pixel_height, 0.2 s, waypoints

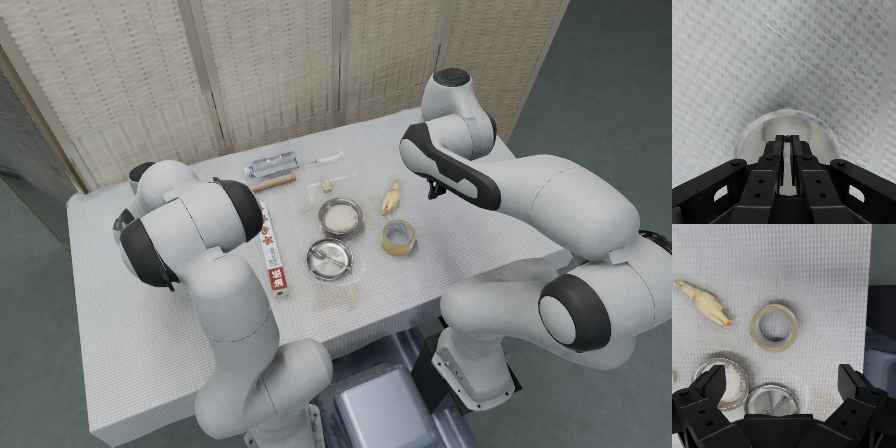R 218 903 734, 0 100 4, 35 4 -94, 85. L -434 1147 696, 0 100 0, -59 0 -81, 6. Camera 1222, 0 83 56, 100 0 0

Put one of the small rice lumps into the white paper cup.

L183246077499500501515
